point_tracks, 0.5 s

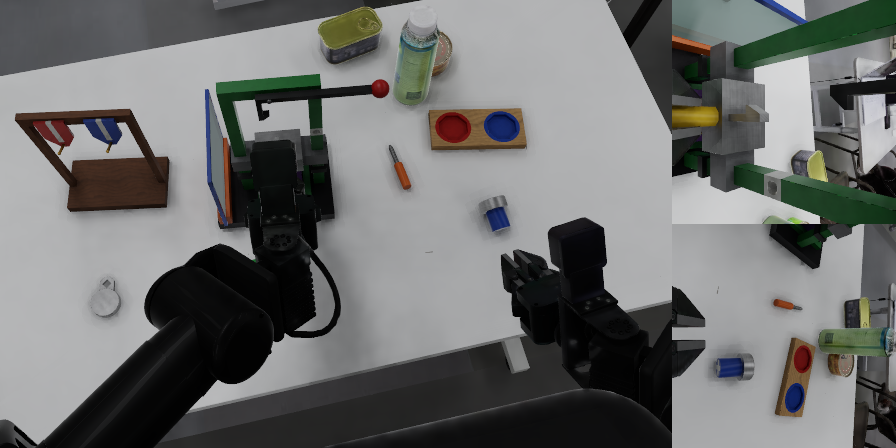R 226 52 830, -25 -41 88, 94 -31 12, 11. L -72 -50 876, -9 -52 85, 99 -9 4, 16. Camera 900, 0 -39 -92
0: (568.9, 316.6, 0.724)
1: (504.4, 269.4, 0.828)
2: (526.6, 261.7, 0.831)
10: (283.6, 234.9, 0.774)
11: (295.4, 185.4, 0.877)
12: (268.3, 187.9, 0.875)

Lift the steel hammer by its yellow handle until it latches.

0: (568.9, 316.3, 0.724)
1: (504.7, 269.1, 0.828)
2: (526.4, 261.6, 0.831)
10: (280.3, 219.5, 0.736)
11: (286.9, 170.3, 0.839)
12: (271.2, 171.7, 0.838)
